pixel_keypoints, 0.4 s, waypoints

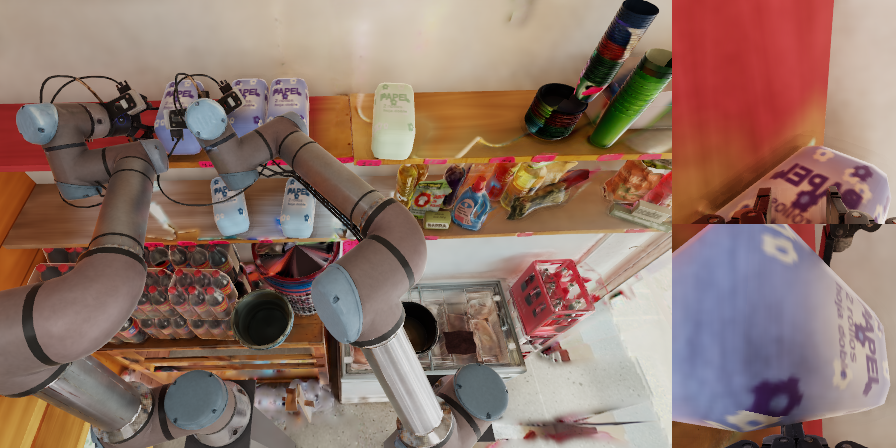R -346 -286 1007, -31 -27 91, -3 -96 -29, 0. L -476 -282 999, 33 -29 90, -2 -95 -30, 41. Camera 1096, -1 -57 -82

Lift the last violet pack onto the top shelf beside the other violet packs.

R371343492372347492371335492 L281344506320326505323357502
